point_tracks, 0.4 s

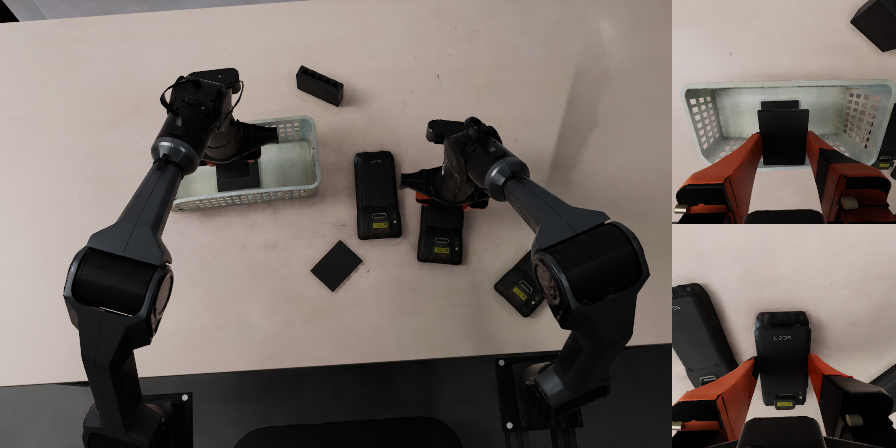R 180 -40 1108, 0 27 96, 100 9 -3, 59. L -164 -108 1065, 2 18 98, 99 -12 0, 52. Camera 1105, 0 -26 -96
0: (459.5, 174.1, 0.993)
1: (422.5, 196.9, 1.109)
2: (470.9, 201.3, 1.107)
10: (215.8, 130.4, 0.947)
11: (253.7, 152.1, 1.065)
12: (208.1, 157.5, 1.065)

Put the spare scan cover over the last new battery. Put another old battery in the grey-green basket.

0: (457.4, 178.2, 1.006)
1: (426.8, 201.1, 1.122)
2: (462.8, 204.5, 1.121)
10: (226.4, 140.9, 1.012)
11: (253.5, 167.2, 1.128)
12: (222.2, 170.4, 1.127)
